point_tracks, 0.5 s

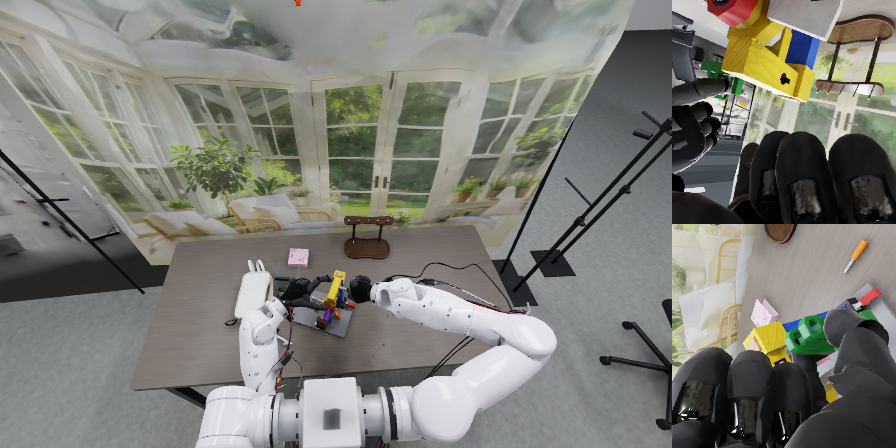R 92 238 1099, 20 21 96, 94 22 -24, 21, tips -15 -134 205, -4 -157 197, -10 -118 108, 4 -116 106, 15 -113 97. L -45 250 1063, 87 36 33, 23 -90 37, 73, tips -47 115 200, -28 198 196, -8 128 111, 4 125 96, 20 119 86. Camera 1268, -1 -65 -76
0: (356.9, 289.2, 0.984)
1: (355.9, 287.7, 1.104)
2: (366.7, 290.8, 1.094)
3: (-0.015, -0.134, 0.205)
4: (-0.004, -0.157, 0.197)
5: (-0.010, -0.118, 0.108)
6: (0.004, -0.116, 0.106)
7: (0.015, -0.113, 0.097)
10: (292.0, 284.8, 1.023)
11: (326.5, 282.1, 1.080)
12: (319.9, 308.1, 1.046)
13: (-0.047, 0.115, 0.200)
14: (-0.028, 0.198, 0.196)
15: (-0.008, 0.128, 0.111)
16: (0.004, 0.125, 0.096)
17: (0.020, 0.119, 0.086)

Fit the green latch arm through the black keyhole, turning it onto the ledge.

0: (355.8, 288.9, 0.985)
1: (357.5, 288.2, 1.102)
2: (362.8, 289.7, 1.098)
3: (-0.016, -0.134, 0.205)
4: (-0.005, -0.157, 0.197)
6: (0.004, -0.116, 0.107)
7: (0.015, -0.113, 0.096)
10: (292.0, 284.8, 1.023)
11: (326.6, 281.8, 1.080)
12: (319.8, 308.4, 1.046)
13: (-0.046, 0.116, 0.200)
14: (-0.027, 0.197, 0.196)
